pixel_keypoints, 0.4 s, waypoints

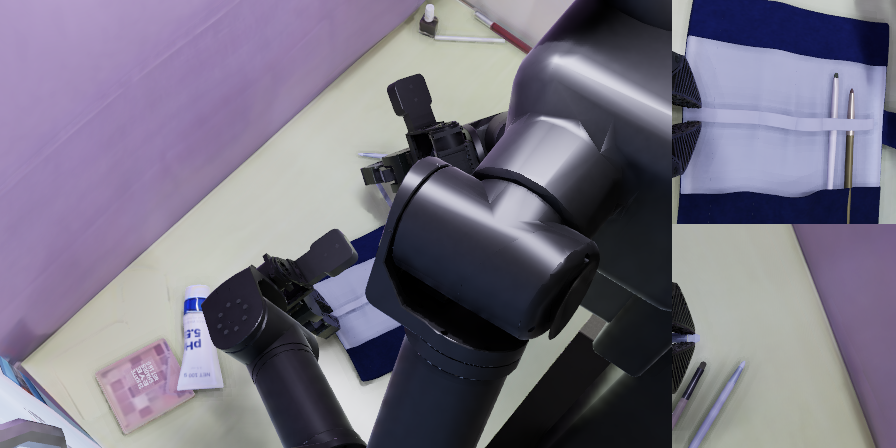R 61 -86 1338, -38 -2 92, 87 -34 36, 7. L -11 142 1281, 37 22 90, 50 77 -40, 11. Camera 1220, 0 -46 -89

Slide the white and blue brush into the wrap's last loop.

R573431509534436509544429507 L460624501496648502490632499
